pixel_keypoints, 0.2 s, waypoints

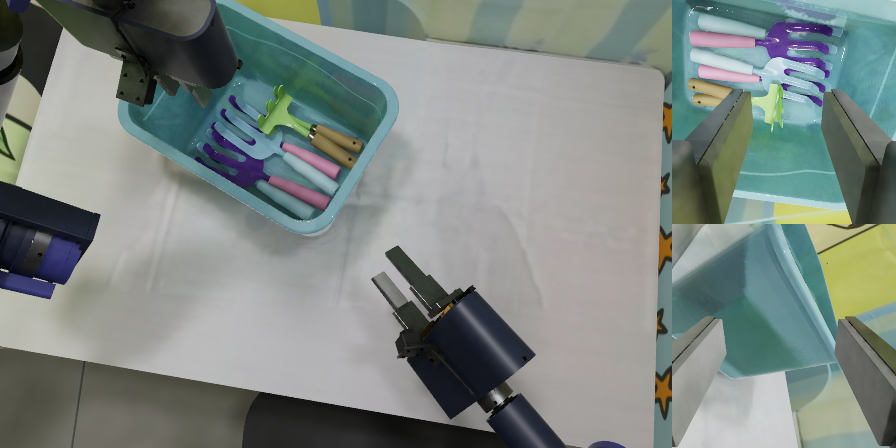R 65 56 601, -59 -72 37, 21 -58 -79, 50. L -160 -144 544, 4 20 98, -93 -34 11, 30. Camera 780, -4 -22 -98

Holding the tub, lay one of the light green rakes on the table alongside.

R621683495547578498563534487 L305196494329284496374310494
